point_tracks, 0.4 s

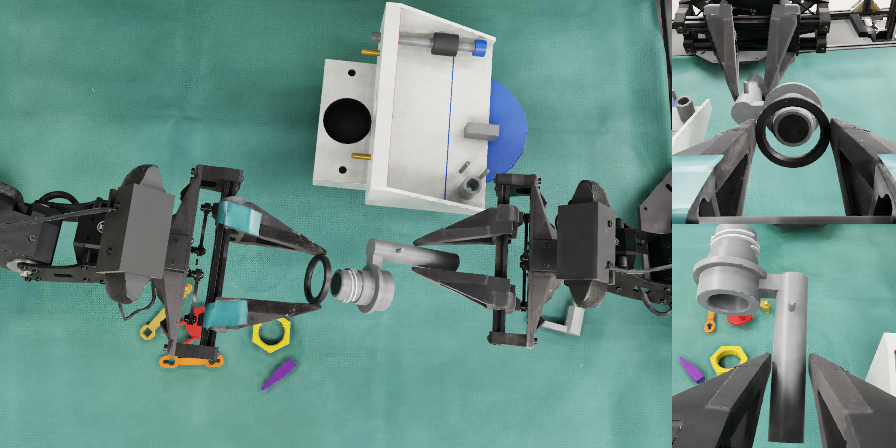R 82 31 624, -97 -3 25, 8 -98 19, 17. L -22 45 565, 97 15 21, -10 97 -21, 41. Camera 801, 4 -20 -98
0: (562.1, 263.4, 0.594)
1: (424.2, 277.1, 0.621)
2: (426.5, 237.6, 0.627)
10: (163.1, 258.2, 0.539)
11: (305.8, 314.6, 0.558)
12: (313.9, 242.2, 0.571)

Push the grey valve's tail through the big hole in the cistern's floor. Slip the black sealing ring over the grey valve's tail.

0: (562.4, 263.4, 0.594)
1: (424.9, 267.9, 0.622)
2: (426.1, 246.5, 0.626)
10: (173.5, 260.6, 0.547)
11: (316.6, 292.2, 0.570)
12: (319.2, 268.7, 0.574)
